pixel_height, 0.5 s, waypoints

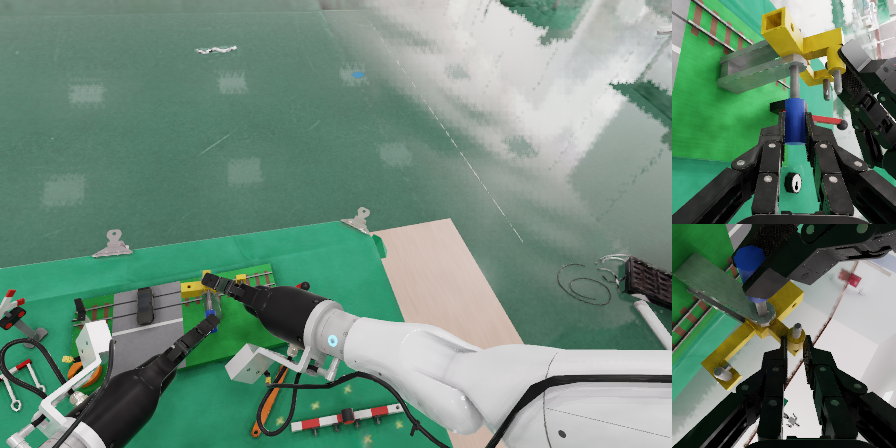R -149 595 344, -76 42 50, -54 -83 -14, 14. L -150 632 285, 37 43 82, 52 -83 19, 16. Camera 742, 7 77 63, 100 -9 0

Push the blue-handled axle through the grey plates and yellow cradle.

R213282146499501500486 L208323110497503500484
